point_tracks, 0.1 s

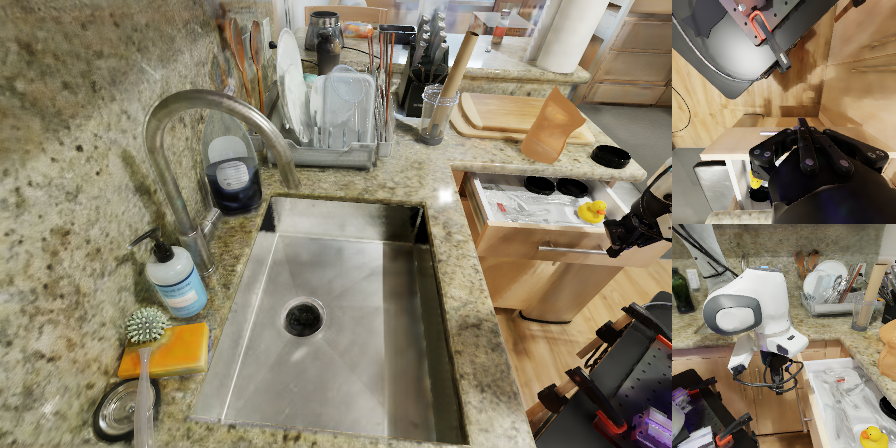R 620 61 724, -4 69 72, -99 -10 4, 1. Camera 680, 2 -73 -68
0: (654.1, 213.0, 0.638)
1: (618.9, 251.9, 0.724)
2: (609.0, 251.0, 0.725)

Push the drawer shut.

0: (618.8, 232.6, 0.703)
1: (590.7, 265.6, 0.791)
2: (582.0, 264.8, 0.792)
